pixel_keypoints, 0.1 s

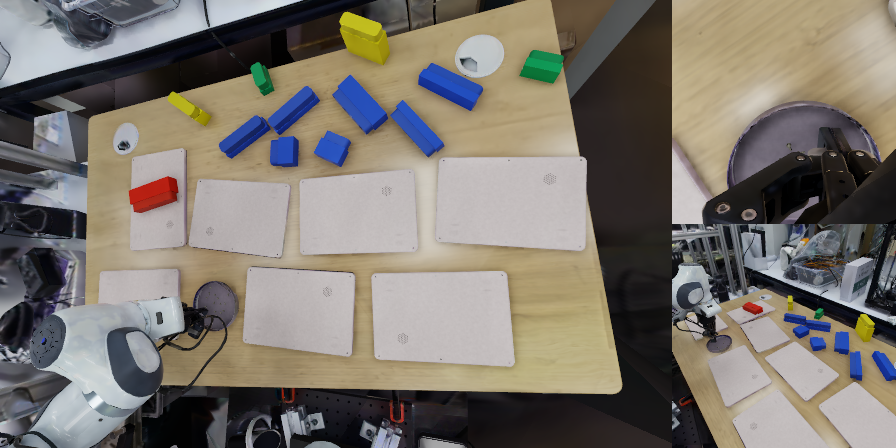R -320 211 777, 21 15 97, -84 -48 26, 2. Camera 700, -28 -10 -95

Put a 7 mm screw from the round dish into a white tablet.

R331633428365634441360627438
